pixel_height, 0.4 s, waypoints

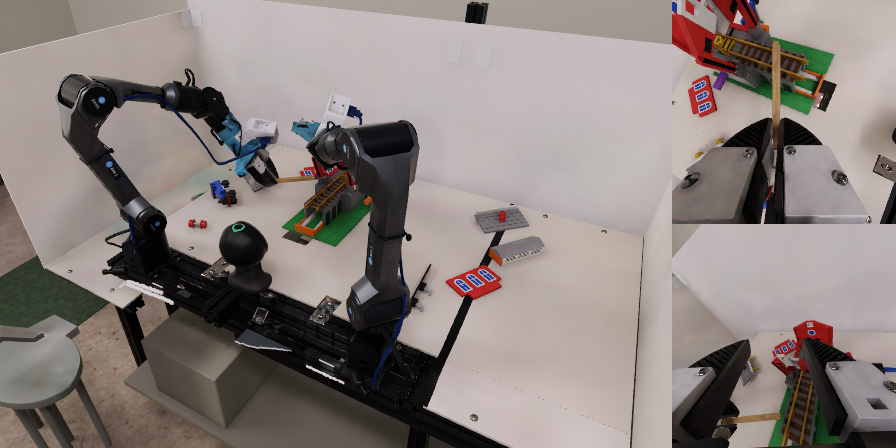R -17 470 1066, 1 27 96, 95 30 -9, 69. L -161 581 1032, 53 84 8, -10 16 -98, 8. Camera 840, 0 57 82, 100 0 0

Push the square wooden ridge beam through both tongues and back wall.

R329132370 L280140330498447470492
